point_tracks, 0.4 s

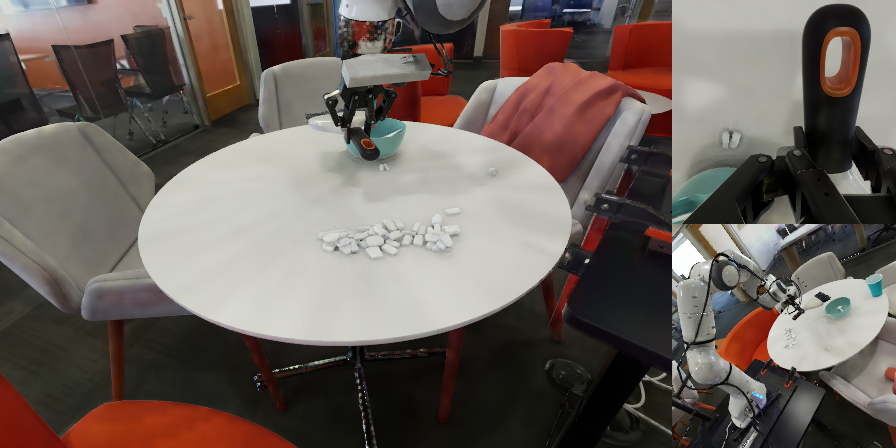R 43 -175 697, -2 70 71, -97 18 -19, 37. Camera 371, -7 -83 -55
0: (361.5, 75.5, 0.612)
1: (370.9, 134.2, 0.703)
2: (343.8, 137.8, 0.692)

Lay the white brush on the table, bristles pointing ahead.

0: (328.6, 81.6, 0.608)
1: (332.5, 141.2, 0.695)
2: (323.3, 143.4, 0.689)
